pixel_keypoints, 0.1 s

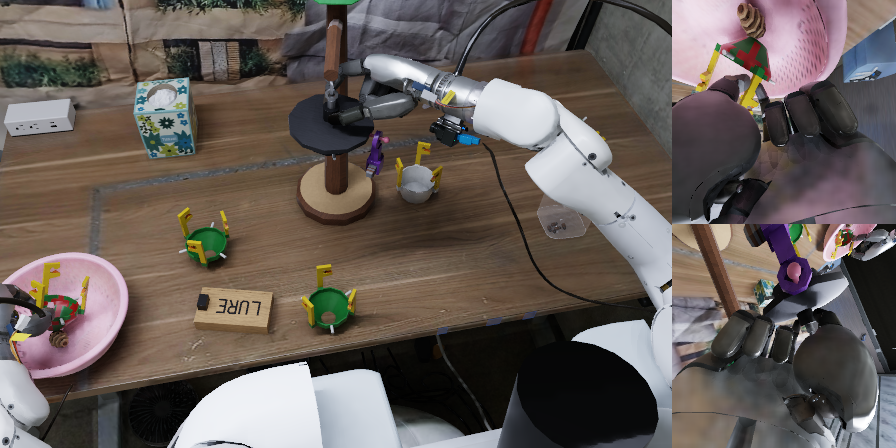R -6 -164 881, -74 49 45, 14 77 -62, 23, tips -75 -137 233, -74 -171 233, -35 -137 137, -14 -139 133, 0 -145 126. L -488 139 1007, 9 21 97, -92 -35 16, 7, tips -73 151 211, -74 167 211, -43 145 119, -22 148 118, -5 154 112. Camera 968, 0 -62 -78

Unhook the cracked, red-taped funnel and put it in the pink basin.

R561256500495321496497342505 L164620506197623506221638503t495492503i497506502
